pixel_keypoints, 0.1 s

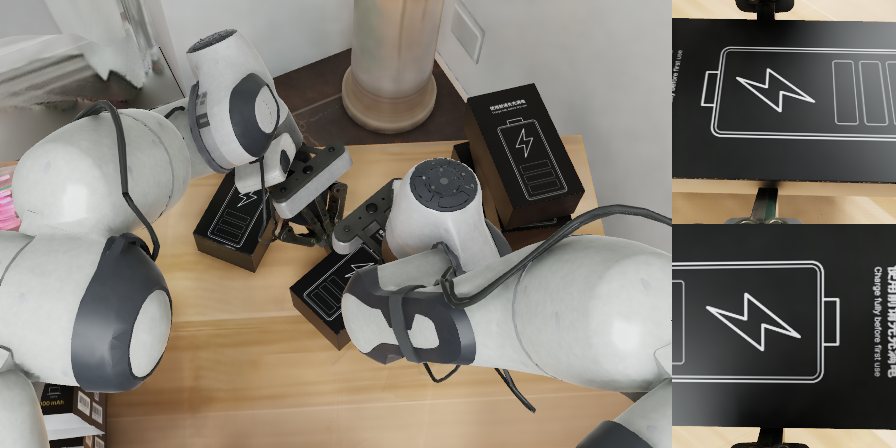R 81 106 1157, -7 41 91, 72 -61 33, 0. L -7 35 1208, 40 75 53, -72 62 -33, 0. Camera 1166, 0 -47 -88

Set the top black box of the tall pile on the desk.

R554571518537615519544604518 L471464513501565510508555509
